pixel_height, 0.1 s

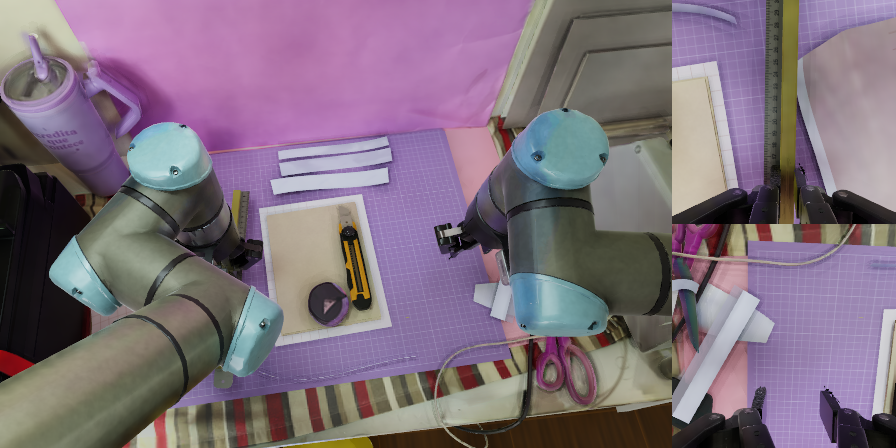R 200 667 302, -2 99 14, -99 1 -17, 46. L -166 723 287, 0 100 0, -100 0 0, 13. Camera 779, 0 89 45, 100 0 0

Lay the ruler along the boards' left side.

R469247111500500500501 L253262053500491500487
